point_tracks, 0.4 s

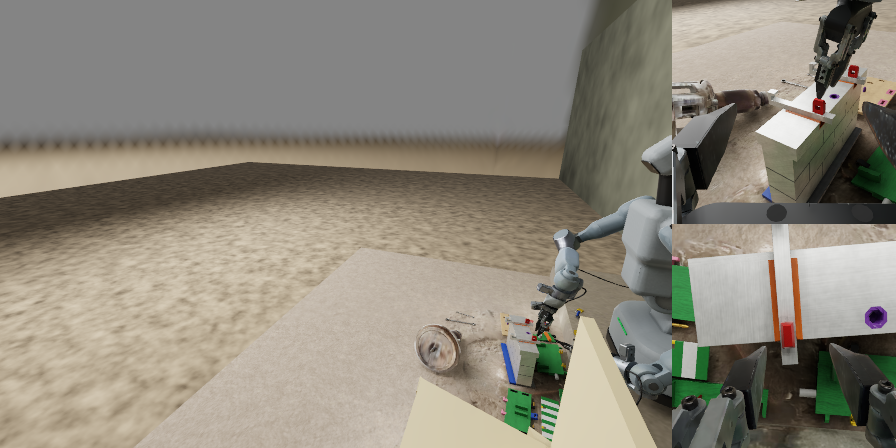R 979 522 1640, -23 91 35, 34 -26 90, 44. L 983 498 1436, -29 -11 95, 96 -3 29, 81. Camera 1219, 0 -96 -28
0: (548.8, 311.3, 1.598)
1: (539.0, 335.2, 1.611)
2: (536.3, 328.0, 1.669)
10: (596.4, 354.6, 1.322)
11: (576.3, 339.6, 1.451)
12: (558.4, 342.7, 1.421)

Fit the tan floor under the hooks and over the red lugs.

0: (545.9, 299.5, 1.645)
1: (535.5, 322.5, 1.661)
2: (535.9, 316.6, 1.715)
10: (596.4, 354.6, 1.322)
11: (576.2, 339.6, 1.451)
12: (558.4, 342.7, 1.421)
